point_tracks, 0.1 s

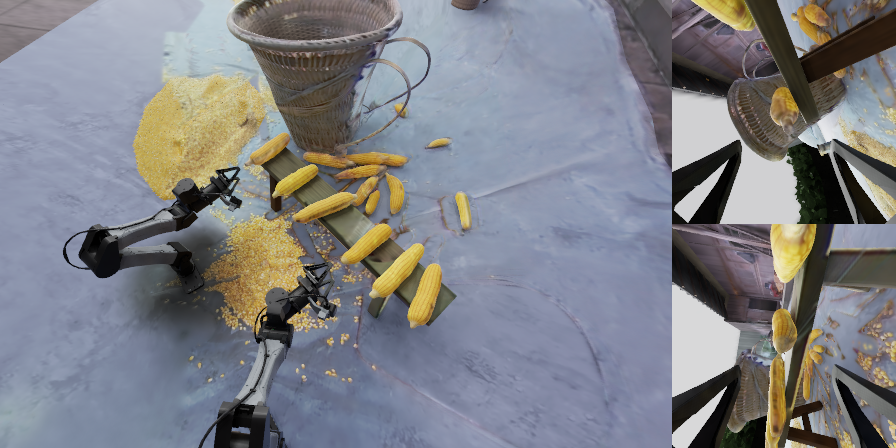R -21 150 892, 76 -53 38, 5 63 77, 95. L -369 -180 1117, 68 -63 38, -31 23 92, 95. Camera 1102, 0 -55 -84
0: (296.3, 300.3, 0.847)
1: (327.5, 264.6, 0.848)
2: (330.3, 284.1, 0.937)
10: (209.1, 194.5, 1.072)
11: (236.3, 180.9, 1.170)
12: (236.3, 169.3, 1.064)

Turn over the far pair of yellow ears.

done
